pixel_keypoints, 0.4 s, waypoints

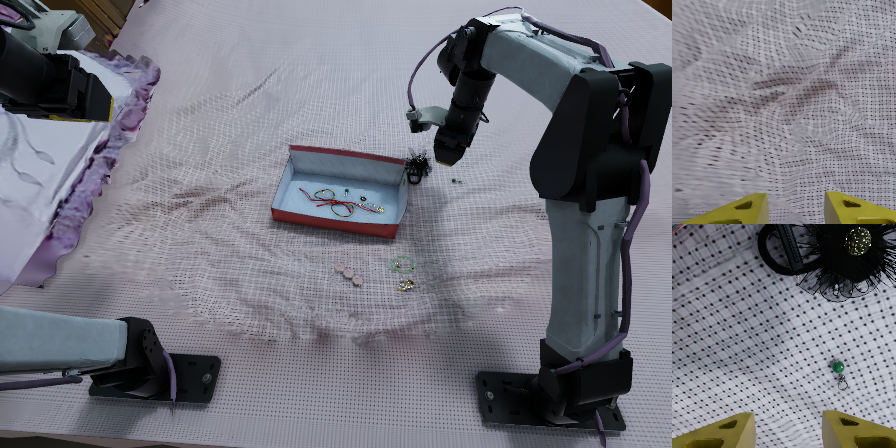R 243 -146 651, 3 56 83, 47 -73 49, 26. L -338 -153 416, 3 12 99, 100 3 -4, 22. Camera 548, -3 -59 -81

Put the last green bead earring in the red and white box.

R644343569622421554628399558 L159250500276337500244336500
